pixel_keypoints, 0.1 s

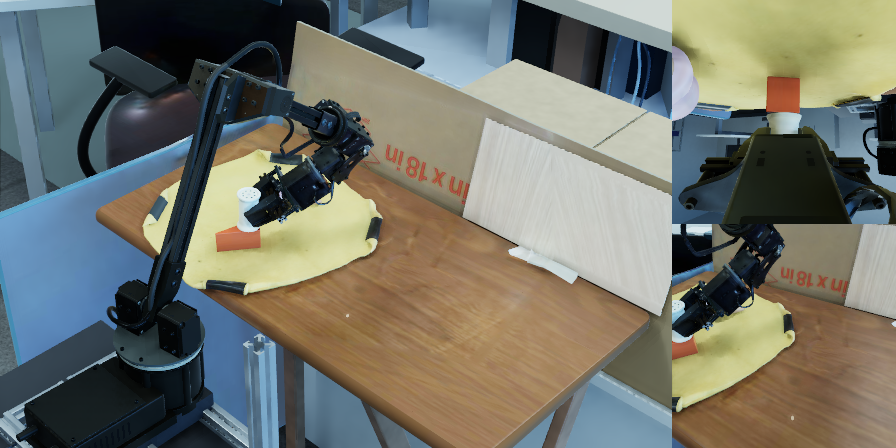R -106 -18 1428, -83 55 10, 28 57 -77, 25. Camera 861, 0 -82 -57

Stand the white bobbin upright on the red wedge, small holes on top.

R494400500415470497421491503
